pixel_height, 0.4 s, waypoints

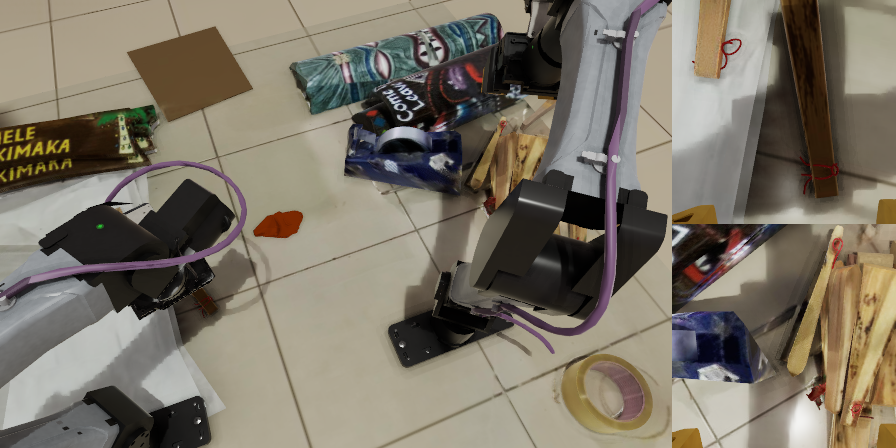R 253 426 467, 5 89 46, 99 1 -14, 56. L -239 564 239, -29 89 35, 81 3 58, 52. Camera 697, -1 86 50, 100 1 0

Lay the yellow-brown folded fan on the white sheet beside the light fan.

R534086276505510498499 L180285113506490502499
